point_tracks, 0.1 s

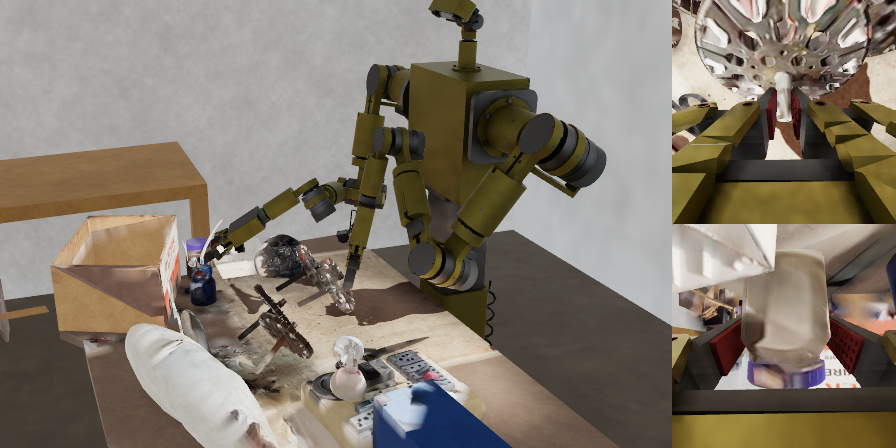R -362 89 2076, -83 54 15, 6 34 -94, 66. L 32 131 1845, -20 91 35, 10 -34 94, 13. Camera 862, 0 -94 -34
0: (236.8, 233.2, 2.058)
1: (202.0, 251.2, 2.116)
2: (198.5, 263.6, 2.036)
10: (360.2, 233.2, 1.803)
11: (349.9, 276.4, 1.861)
12: (348.8, 282.1, 1.830)

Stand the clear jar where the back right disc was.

0: (236.8, 233.3, 2.058)
1: (201.2, 254.2, 2.097)
2: (199.3, 260.7, 2.055)
10: (360.5, 241.3, 1.808)
11: (350.0, 285.3, 1.860)
12: (349.4, 288.8, 1.841)
